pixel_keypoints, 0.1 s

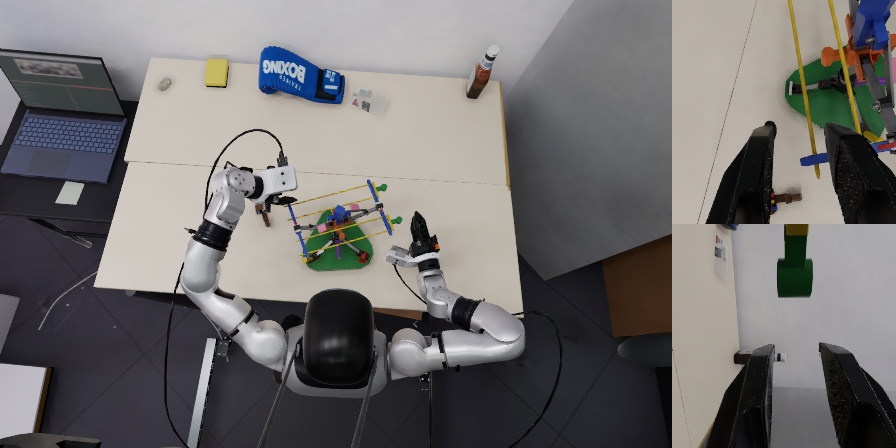R 192 -13 919, -17 -92 37, 0 -37 -93, 26. L -100 -71 879, 61 4 79, 16 97 -17, 28. Camera 1079, 1 -33 -94

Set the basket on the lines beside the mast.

R592563500577498504581485496 L410453499449474508448443500
